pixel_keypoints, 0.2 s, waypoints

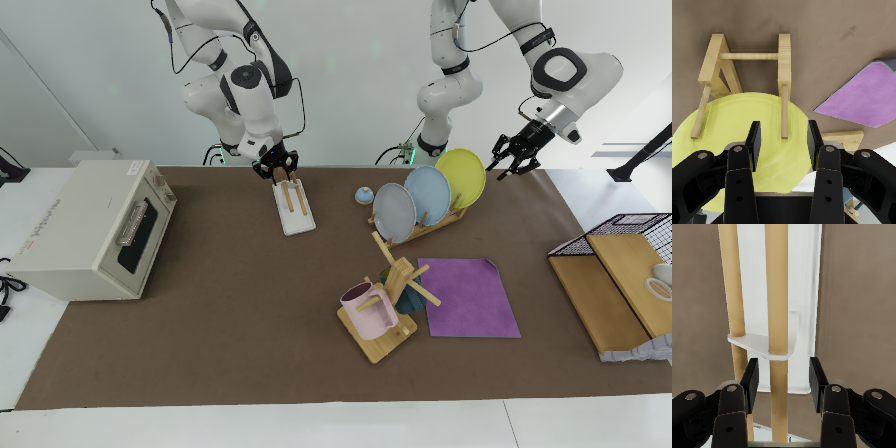R -174 -143 926, 7 56 82, -95 29 -11, 43. L 479 -155 865, -54 67 51, 43 74 -52, 41. Camera 792, 3 -59 -81

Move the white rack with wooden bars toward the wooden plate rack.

R439393501456432501440439502 L693375500667435497650413503
